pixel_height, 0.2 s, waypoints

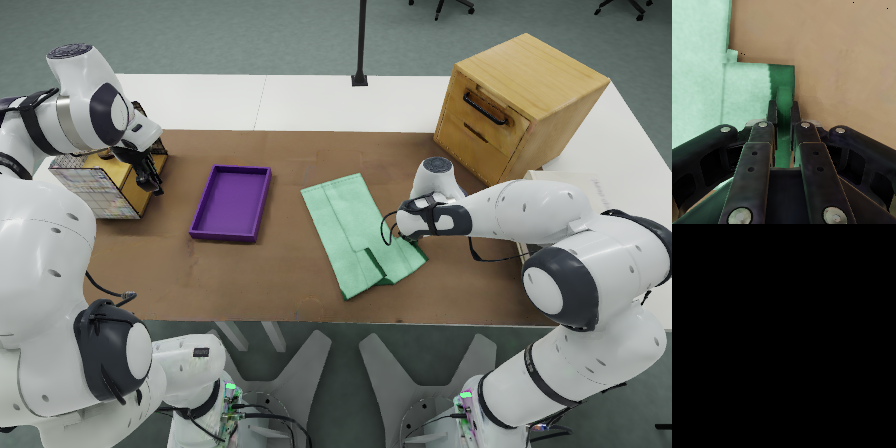R 238 992 612, 0 100 0, 85 0 53, 12. L -442 668 571, 0 100 0, 36 0 -93, 34. Camera 1008, -1 83 56, 100 1 0

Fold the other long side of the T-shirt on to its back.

R413240013499500499488 L157186340500500500501
